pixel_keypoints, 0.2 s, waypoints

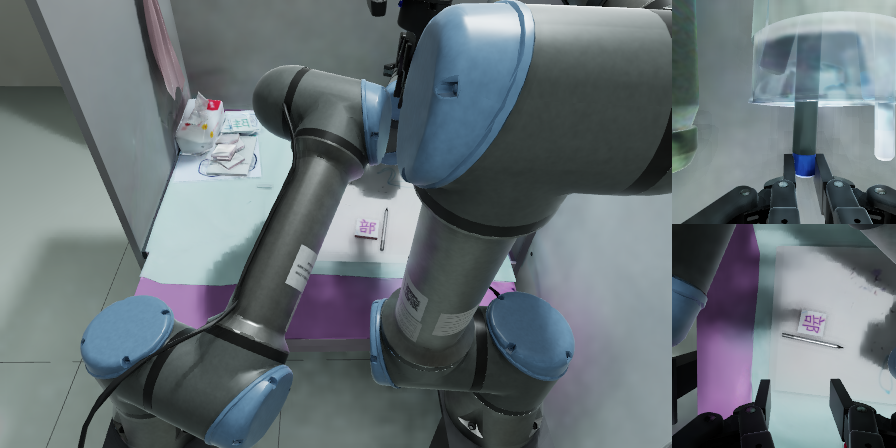R 115 -218 816, -15 78 60, -6 -62 79, 42. L 202 -421 1255, 22 -52 82, -97 -15 16, 15. Camera 756, 1 -71 -70

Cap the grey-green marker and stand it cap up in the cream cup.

R584204500569322503563302498 L570289508571270506578271508
